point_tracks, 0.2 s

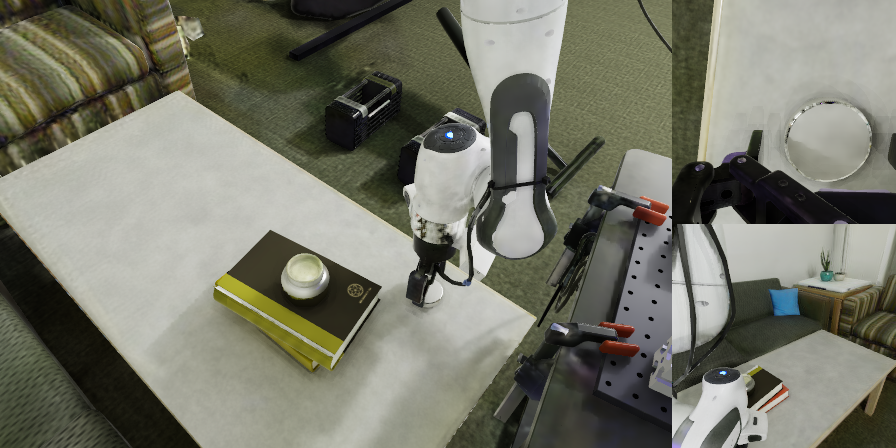R 176 120 903, 6 70 71, -54 62 -57, 89. Camera 771, 0 -67 -75
0: (434.6, 245.1, 0.817)
1: (441.1, 268.1, 0.934)
2: (416.3, 308.6, 0.872)

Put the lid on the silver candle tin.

0: (432.9, 248.4, 0.823)
1: (439.4, 270.7, 0.939)
2: (414.4, 311.1, 0.878)
